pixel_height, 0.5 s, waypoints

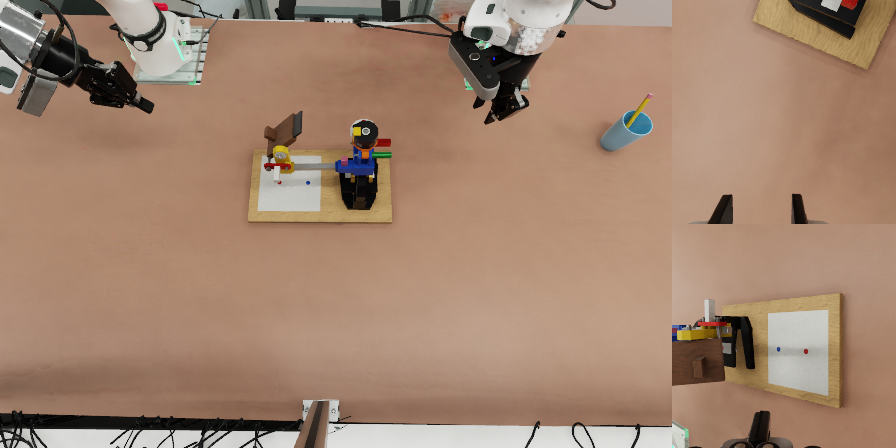R -370 599 447, 67 73 -10, -74 68 2, 0. L 296 605 441, 6 100 -5, -37 7 93, 40. Camera 936, 0 95 32, 100 0 0

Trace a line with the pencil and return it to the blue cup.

R146106337500500500500 L572099304497452506500
